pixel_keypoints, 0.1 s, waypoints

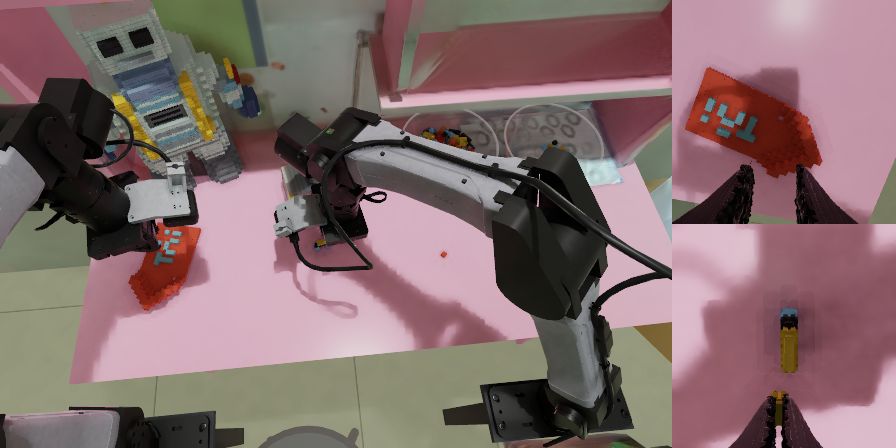R 1 18 718, -4 46 89, -26 -86 44, 6. L -259 21 594, 13 40 91, 28 86 -42, 24. Camera 704, 0 -43 -90

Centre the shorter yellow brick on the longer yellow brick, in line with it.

R498459491492522493488506490 L261465500317545498314500501
